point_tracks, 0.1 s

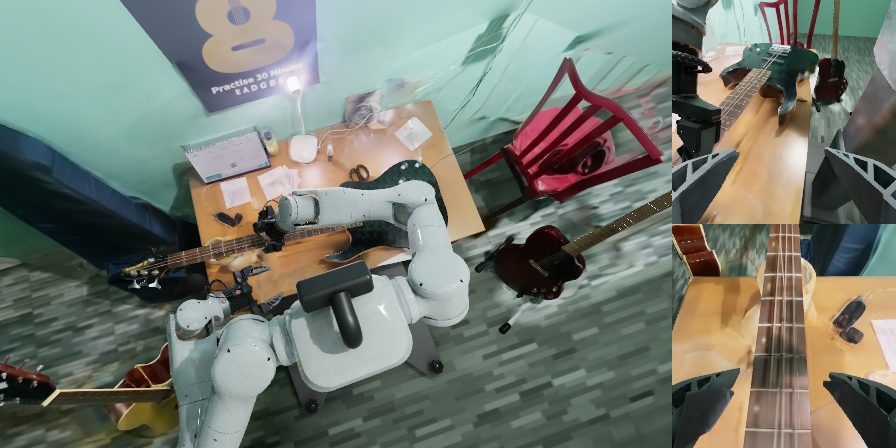R -240 43 1168, -57 33 75, -24 -94 24, 79. L -187 174 1055, 72 -27 64, 50 84 -22, 79. Camera 1245, -1 -24 -97
0: (280.0, 225.1, 1.078)
1: (266.6, 251.4, 1.157)
2: (260.8, 223.1, 1.180)
10: (237.4, 298.2, 0.979)
11: (281.2, 296.7, 1.044)
12: (266.0, 267.9, 1.066)

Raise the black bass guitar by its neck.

0: (274.6, 229.7, 1.103)
1: (261.9, 255.3, 1.181)
2: (256.3, 227.5, 1.205)
10: (237.4, 298.2, 0.979)
11: (281.2, 296.8, 1.044)
12: (266.0, 267.9, 1.066)
